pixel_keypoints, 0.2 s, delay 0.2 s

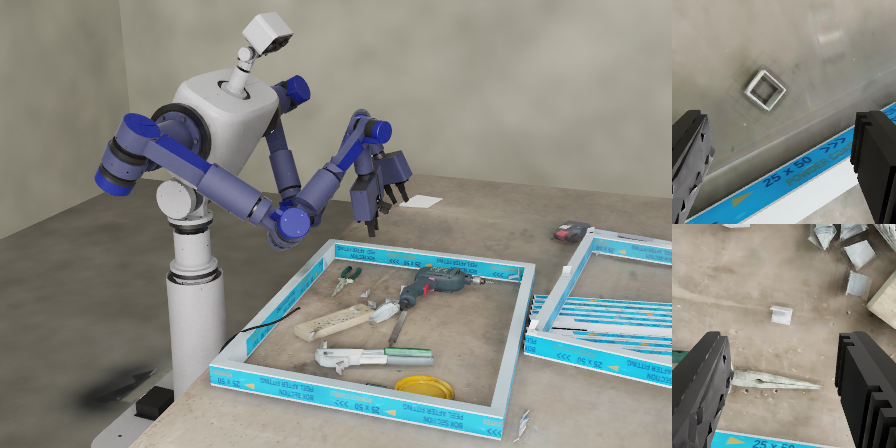R 98 13 1877, 16 88 46, -29 48 -83, 29. L 198 -78 2233, 43 85 30, 70 -10 -71, 40. Base. Camera 871, 0 -94 -34

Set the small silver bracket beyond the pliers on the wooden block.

R531446532542507517537514520 L547413500570461501557465498 B500500500
